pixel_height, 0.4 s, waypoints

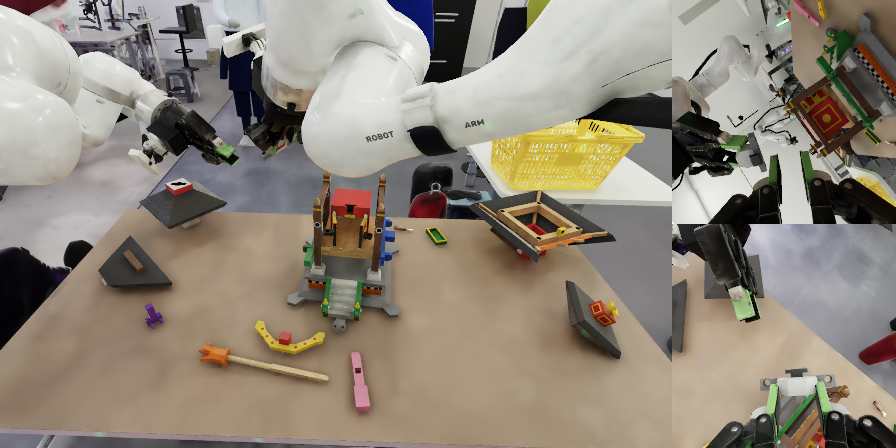R -91 251 611, -24 74 63, 73 -29 61, 36. L -203 310 672, 82 23 -52, 4 89 46, 23. Camera 577, 1 57 82, 100 -2 0

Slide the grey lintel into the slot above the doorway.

R302139332491529507465 L229155267500500500501
